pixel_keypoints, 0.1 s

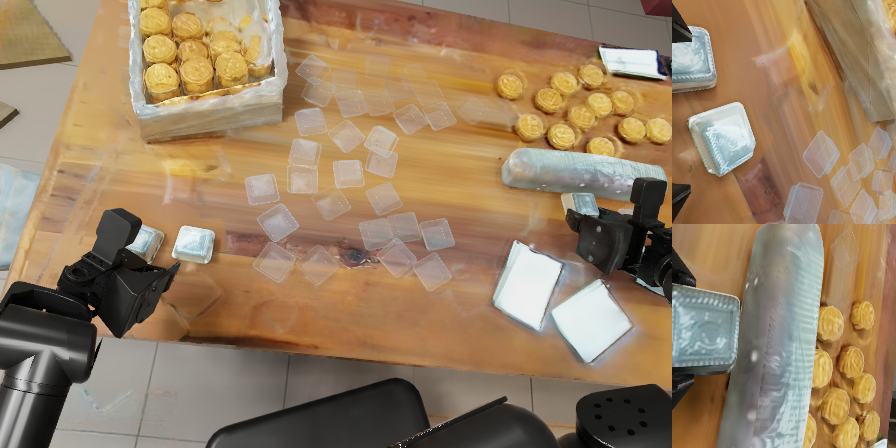R 533 -21 1097, -20 -39 90, 98 -6 20, 63. L -326 48 916, 22 -29 93, 86 51 -5, 98. Camera 990, 16 -36 -92

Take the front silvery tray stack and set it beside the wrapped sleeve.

R794524509749489514767490505 L268583499340565500280518498
